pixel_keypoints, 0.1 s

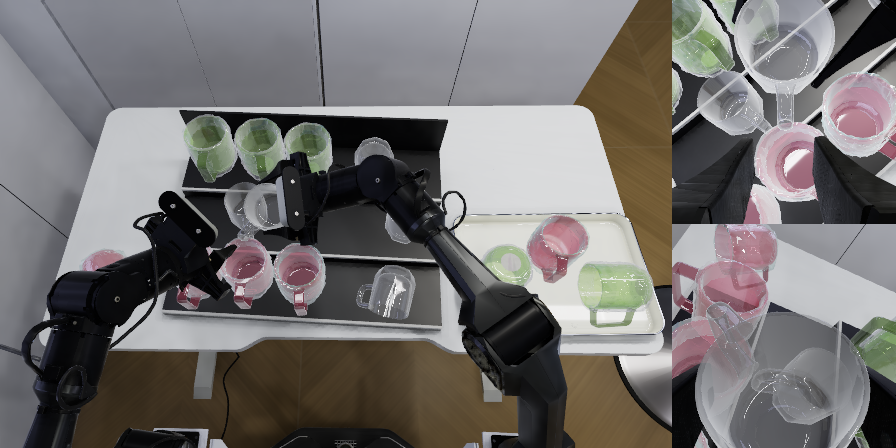R -108 -28 751, -81 16 56, -13 -99 10, 75. L -175 28 685, 36 -22 91, 73 68 -12, 33. Camera 881, -2 -46 -89

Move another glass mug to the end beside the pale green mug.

R493453500437500503432450497 L342556538404537533383505532
